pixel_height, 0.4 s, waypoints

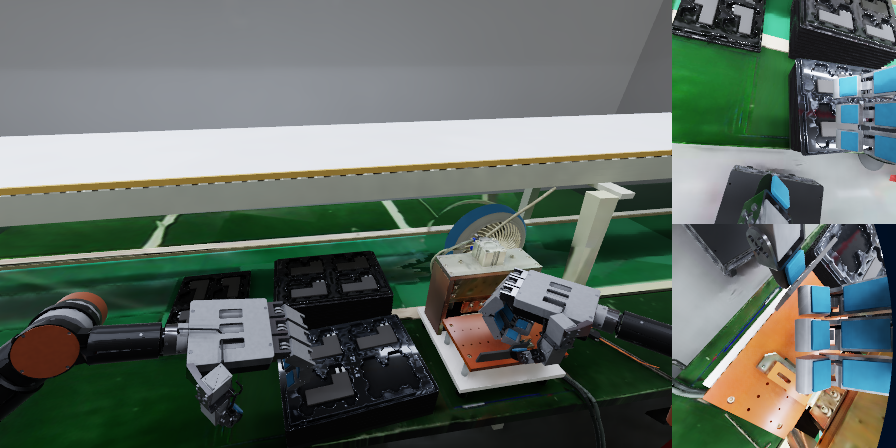R 346 532 432, 0 100 -1, 26 -1 -97, 0, tips -100 -73 130, -81 -84 114, -53 -92 99, -28 -108 95. L -134 507 320, -21 97 14, 67 4 74, 77, tips -103 55 141, -120 147 144, -92 163 142, -60 173 139. Base. Camera 700, 0 50 87, 100 0 0

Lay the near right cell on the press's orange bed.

R517347166500501499500t500500500i500500500m500499501r500500500 L254392193500500500499t501499500i500500500m500500500r500500500 B500500500
